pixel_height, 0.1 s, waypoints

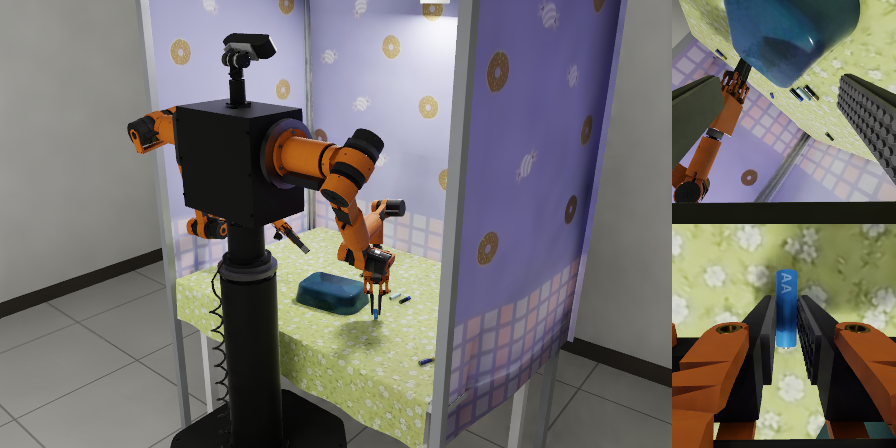R 127 902 1675, -1 94 -34, -100 0 3, 13. L -111 802 1939, 66 50 -56, 20 60 78, 71. Camera 938, 0 34 94, 100 0 0

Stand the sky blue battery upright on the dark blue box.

R376308044501500500499 L305249137500500500502
